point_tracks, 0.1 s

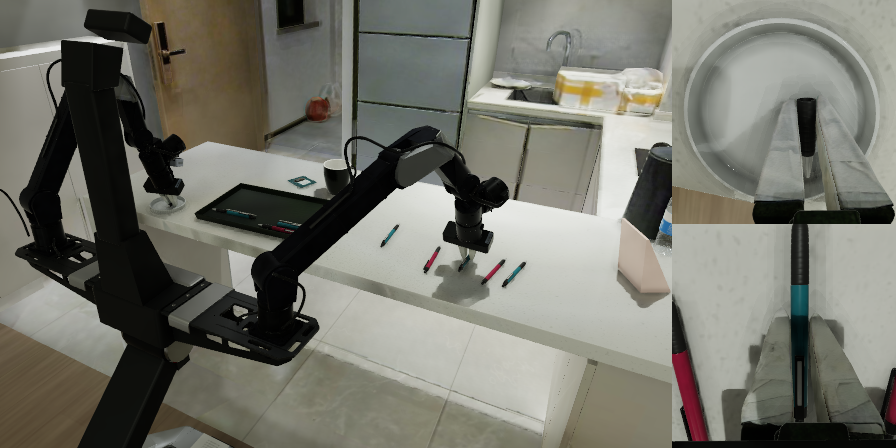R 332 81 1206, 23 60 76, 85 25 -46, 10. L -503 -69 1471, 7 63 77, 98 11 -18, 10. Camera 662, 0 -88 -48
0: (467.3, 227.9, 1.114)
1: (462.7, 254.7, 1.213)
2: (474.5, 258.1, 1.199)
10: (157.8, 173.4, 1.379)
11: (176.3, 201.9, 1.469)
12: (167.2, 200.9, 1.474)

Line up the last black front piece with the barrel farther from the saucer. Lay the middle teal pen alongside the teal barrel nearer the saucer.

0: (469.0, 215.7, 1.101)
1: (466.5, 243.5, 1.198)
2: (475.9, 246.0, 1.187)
10: (156.9, 163.7, 1.366)
11: (175.8, 191.9, 1.459)
12: (168.5, 191.2, 1.463)
